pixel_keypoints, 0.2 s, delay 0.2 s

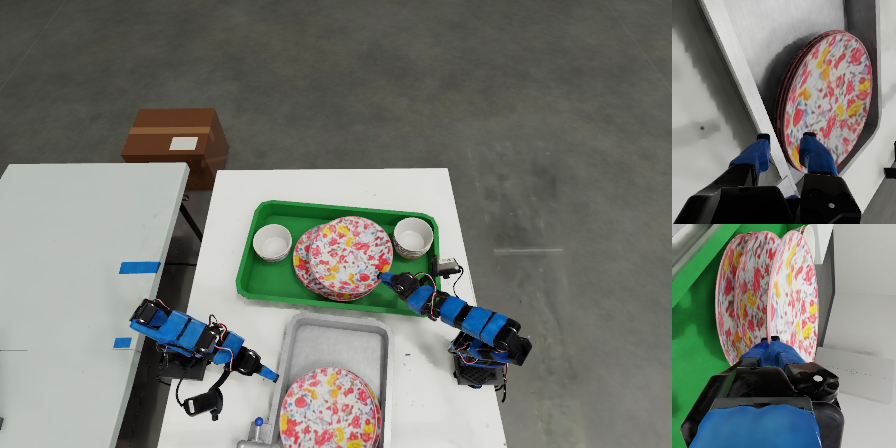R 110 119 863, -69 -30 66, -30 -71 -63, 2. L -147 318 778, 61 60 52, 67 -3 -74, 29. Camera 934, -1 -53 -85

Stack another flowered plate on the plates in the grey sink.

R599637461550613454549607459 L383662525436690532421688532
